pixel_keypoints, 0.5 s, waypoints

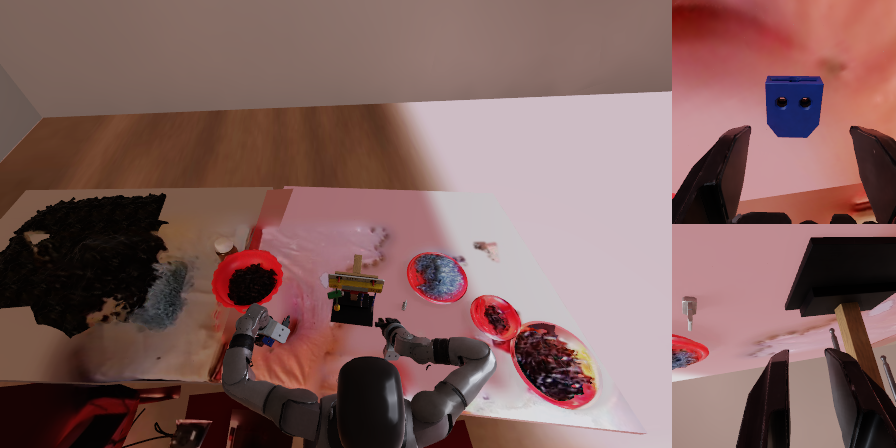R 155 313 1021, -19 -9 98, -98 -6 -19, 20. L -232 370 1035, -2 65 76, -41 69 -60, 57. Camera 1077, 1 -65 -76

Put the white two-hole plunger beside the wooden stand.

R569622594575625571561616591 L425644500423684497438649503
